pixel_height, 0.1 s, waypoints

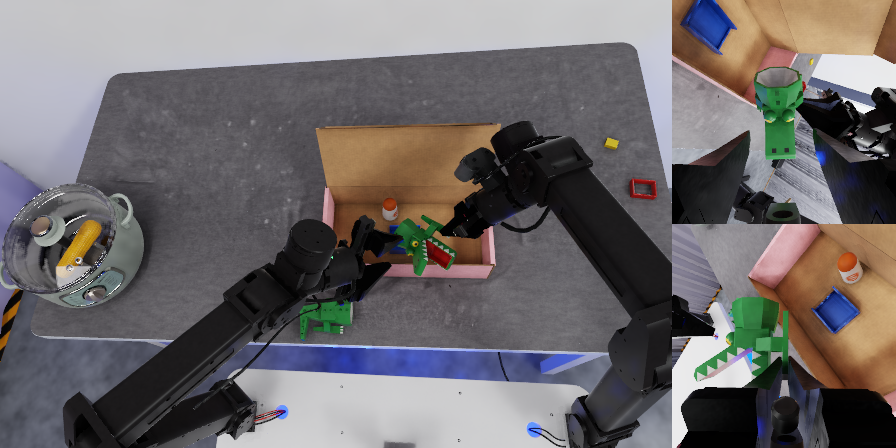R 92 763 313, -67 74 -9, 55 57 61, 5. L -6 729 264, 76 53 38, 35 -82 45, 57. Camera 944, -12 91 40, 99 13 0

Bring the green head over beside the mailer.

R446231187500499502495 L391254213499499501501
